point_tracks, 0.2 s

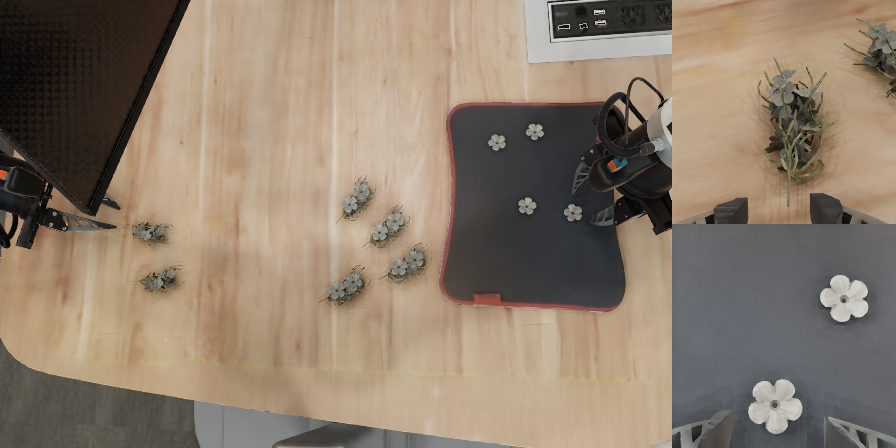R 313 -28 798, -24 38 89, -37 -89 27, 33. L -319 -12 908, 83 33 45, -27 95 -18, 23. Camera 842, -17 -23 -96
0: (658.5, 155.3, 0.690)
1: (601.6, 220.6, 0.790)
2: (580.9, 182.4, 0.805)
10: (17.1, 184.8, 0.855)
11: (102.4, 229.7, 0.904)
12: (112.7, 200.7, 0.912)

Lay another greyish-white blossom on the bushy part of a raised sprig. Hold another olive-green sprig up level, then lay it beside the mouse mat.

0: (646.8, 163.9, 0.703)
1: (592.9, 227.7, 0.802)
2: (572.2, 189.4, 0.817)
10: (32.1, 190.3, 0.862)
11: (115.5, 235.1, 0.911)
12: (125.9, 206.3, 0.919)
